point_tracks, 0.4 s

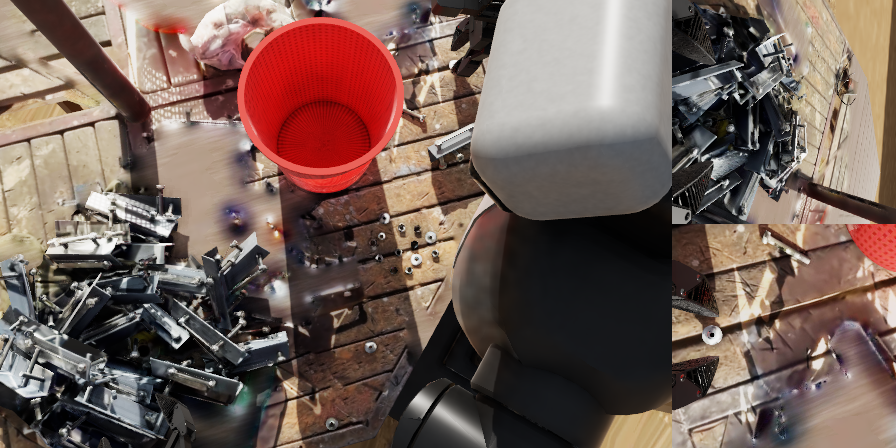R 230 -318 1214, -25 16 95, 4 -98 18, 40. L -304 279 928, -51 -52 69, 77 -62 10, 92. Camera 1162, 0 -18 -98
0: (484.8, 30.6, 1.099)
1: (455.0, 73.7, 1.208)
2: (455.1, 44.6, 1.219)
10: (155.1, 477.8, 0.845)
11: (160.7, 388.3, 0.934)
12: (99.1, 438.1, 0.922)

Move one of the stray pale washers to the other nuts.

0: (484.6, 33.2, 1.105)
1: (454.8, 75.8, 1.214)
2: (454.9, 47.2, 1.225)
